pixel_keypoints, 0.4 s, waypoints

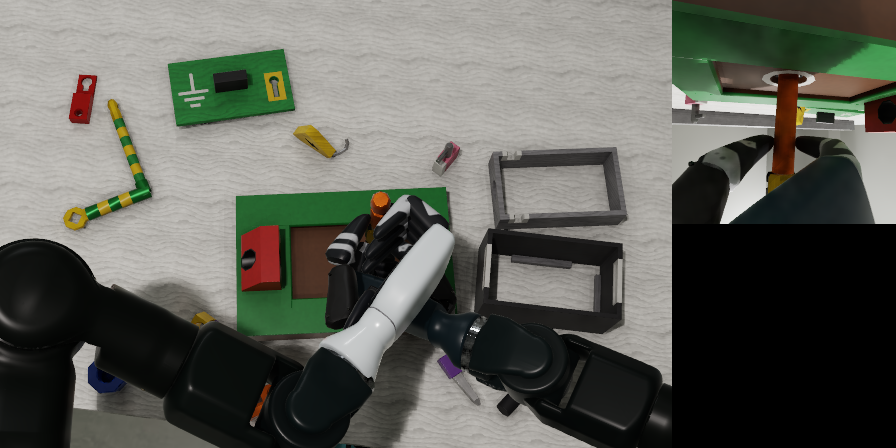R 41 22 964, -26 -65 72, -96 28 -8, 16, tips -7 75 199, 0 110 196, -12 80 139, -35 88 135, -57 99 133. L 39 -11 856, -34 -66 67, 92 -39 8, 16, tips -15 90 186, -7 160 172, 5 111 123, 28 117 119, 51 127 115. Camera 1006, 0 -33 -94

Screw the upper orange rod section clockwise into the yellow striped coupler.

R575651500546526499528535501 L583619500549477502529487504t500500500i500499500
